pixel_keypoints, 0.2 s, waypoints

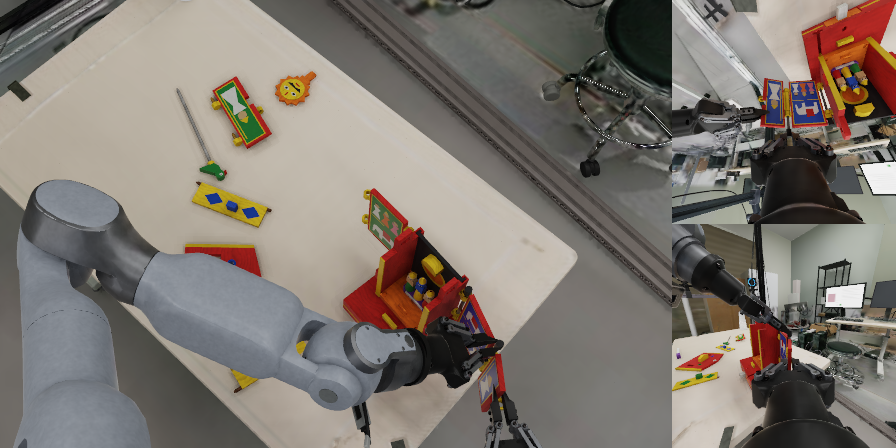R 231 237 1192, -8 -79 61, 100 -7 3, 9. L 223 170 1168, 73 1 68, -34 -86 38, 10. Camera 1335, 0 -42 -91

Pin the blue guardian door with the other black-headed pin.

R676863500645750500674746500 L601695504652674503658694507
